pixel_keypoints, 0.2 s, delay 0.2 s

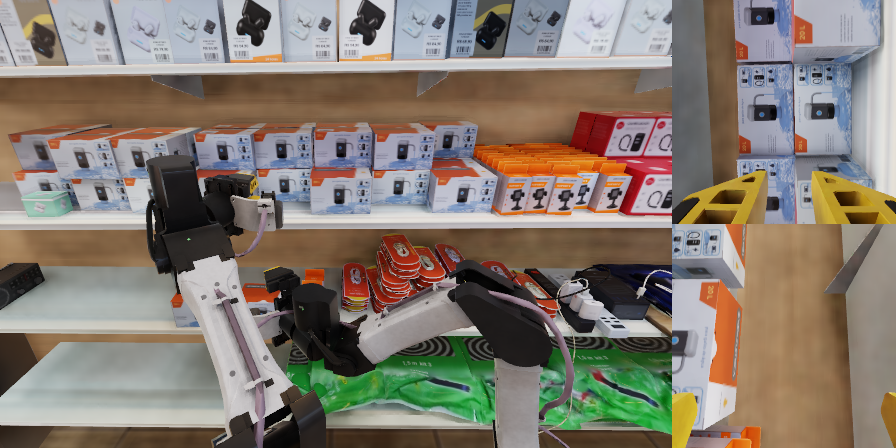R -139 157 689, -60 -28 75, -2 -93 -36, 93. L -154 -60 593, 38 -39 84, -1 91 42, 21. Camera 568, 0 -92 -39

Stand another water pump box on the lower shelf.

done
